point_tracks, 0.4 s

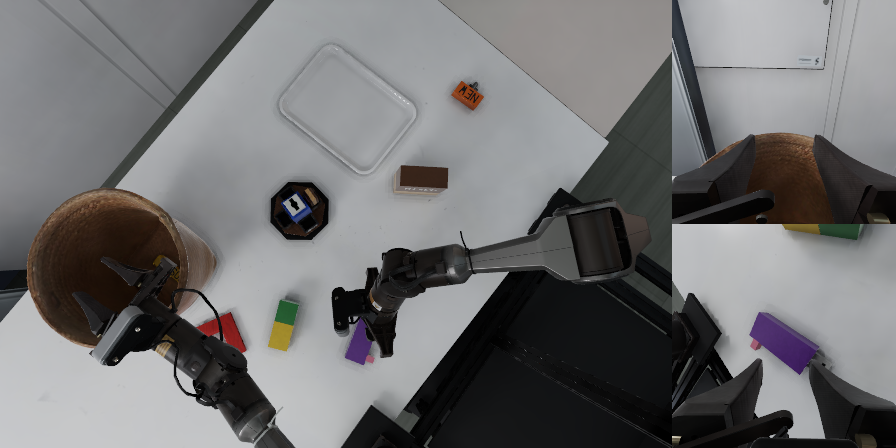R 68 194 849, -12 53 84, -12 -85 52, 48. L -343 79 621, -81 -59 4, 59 -80 7, 59. Camera 938, 0 -7 -100
0: (384.1, 299.7, 0.749)
1: (373.8, 340.6, 0.832)
2: (368.2, 306.8, 0.867)
10: (162.7, 329.3, 0.617)
11: (113.6, 256.5, 0.624)
12: (78.6, 301.7, 0.618)

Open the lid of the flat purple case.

0: (388.0, 288.6, 0.751)
1: (369.5, 332.7, 0.827)
2: (376.3, 301.8, 0.867)
10: (162.7, 329.3, 0.617)
11: (113.7, 256.5, 0.624)
12: (78.5, 301.8, 0.618)
